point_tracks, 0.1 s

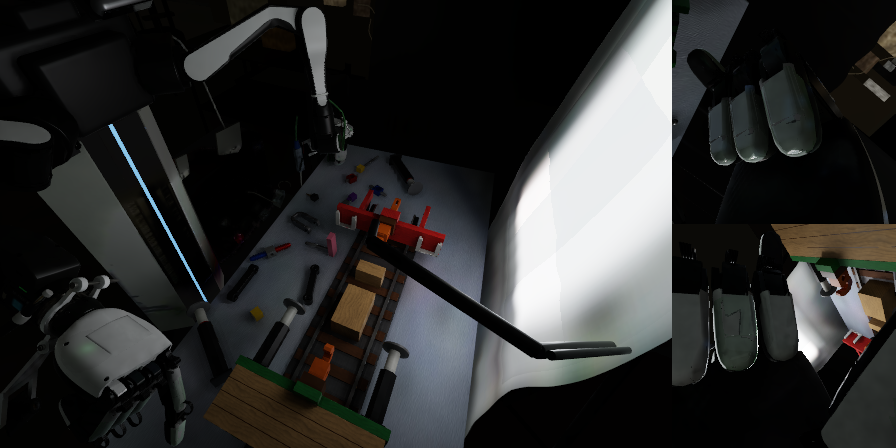R -250 243 387, 18 73 66, -91 -12 39, 95, tips 35 127 69, 35 6 77, 23 74 8, 39 72 -5, 53 72 -17. L 12 -246 1121, 38 52 77, 15 -85 50, 42, tips 29 -106 73, 30 -38 76, 20 -74 9, 32 -73 -5, 47 -73 -20. Camera 679, 0 -68 -73
0: (62.1, 381.1, 0.309)
1: (167.6, 438.3, 0.365)
2: (105.7, 404.2, 0.409)
3: (0.035, 0.127, 0.069)
4: (0.035, 0.006, 0.077)
5: (0.023, 0.074, 0.008)
6: (0.039, 0.072, -0.005)
7: (0.053, 0.072, -0.017)
10: (325.8, 130.4, 1.029)
11: (340.6, 149.1, 1.136)
12: (338.1, 162.0, 1.105)
13: (0.029, -0.106, 0.073)
14: (0.030, -0.038, 0.076)
15: (0.020, -0.074, 0.009)
16: (0.032, -0.073, -0.005)
17: (0.047, -0.073, -0.020)

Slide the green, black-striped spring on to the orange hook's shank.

0: (62.0, 381.2, 0.308)
1: (167.5, 438.4, 0.365)
2: (105.6, 404.3, 0.409)
10: (324.8, 131.0, 1.031)
11: (339.6, 149.0, 1.140)
12: (336.9, 163.0, 1.106)
13: (0.030, -0.105, 0.073)
14: (0.030, -0.039, 0.076)
